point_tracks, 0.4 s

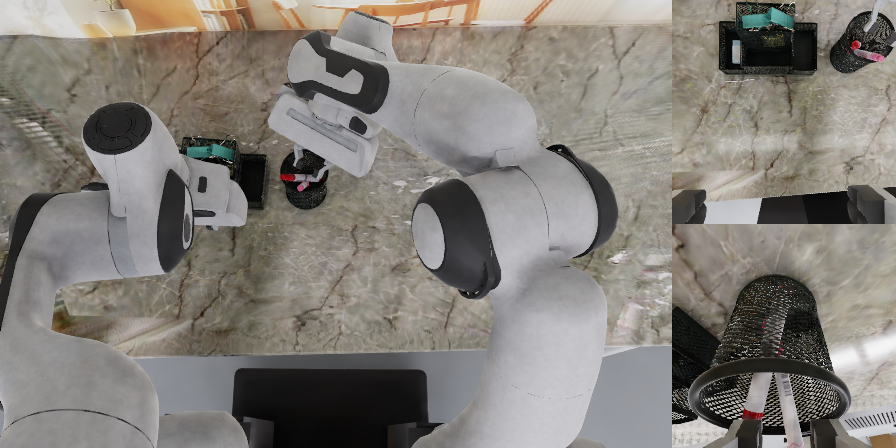R -48 -103 1104, -37 80 48, 85 49 -16, 26. L -224 -3 882, -1 34 94, 100 4 -1, 75. Camera 1126, 0 -32 -95
0: (333.9, 108.5, 1.047)
1: (298.6, 161.1, 1.108)
2: (320.1, 173.3, 1.101)
10: (159.7, 189.4, 0.769)
11: (214.3, 223.0, 0.881)
12: (149.1, 220.7, 0.882)

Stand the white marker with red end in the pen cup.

0: (338.0, 85.3, 0.994)
1: (291.0, 136.5, 1.057)
2: (333.0, 160.2, 1.043)
10: (159.7, 189.3, 0.769)
11: (215.4, 223.0, 0.881)
12: (147.9, 220.6, 0.882)
